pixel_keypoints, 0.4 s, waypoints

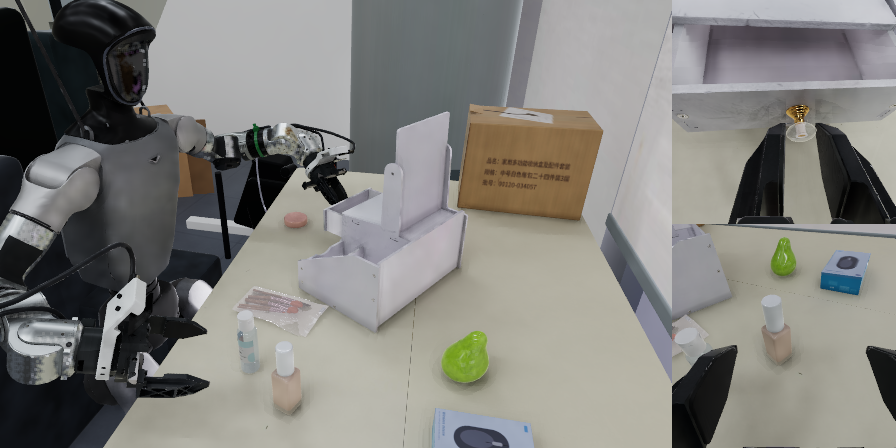R -163 158 593, 91 15 38, 25 53 -81, 80. L 12 -44 1075, 51 79 -34, -75 22 -62, 18. Camera 566, 0 -88 -48

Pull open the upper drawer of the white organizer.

L458396538480457544488454535
